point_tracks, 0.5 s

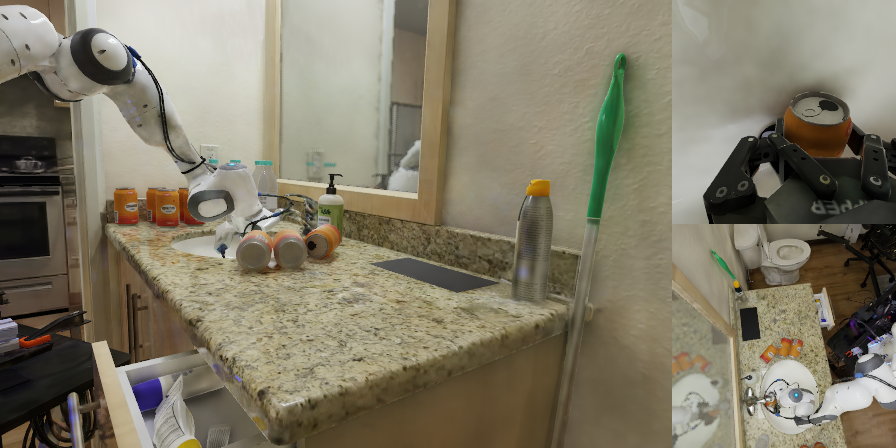R -202 151 1209, 18 88 45, -19 -42 89, 66. Camera 211, 3 -99 -15
0: (255.8, 240.4, 1.155)
1: (267.3, 283.7, 1.171)
2: (266.0, 268.2, 1.247)

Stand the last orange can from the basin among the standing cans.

0: (251.5, 226.7, 1.134)
1: (260.8, 267.8, 1.167)
2: (261.0, 259.6, 1.208)
